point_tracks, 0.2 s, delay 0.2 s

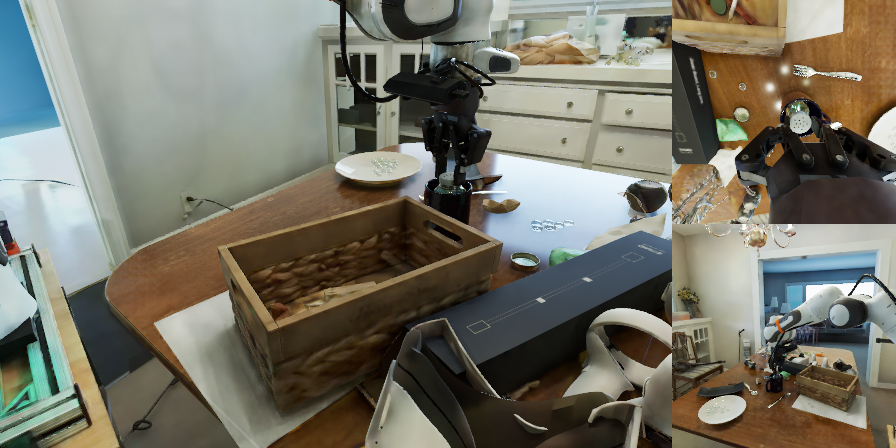R 200 -85 737, 5 89 45, -50 -36 78, 39. Camera 388, -6 -89 -45
0: (455.2, 105.3, 0.683)
1: (462.7, 180.0, 0.714)
2: (438.6, 170.8, 0.760)

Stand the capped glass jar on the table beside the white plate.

0: (456.7, 35.1, 0.642)
1: (455.0, 115.6, 0.688)
2: (446.4, 113.6, 0.704)
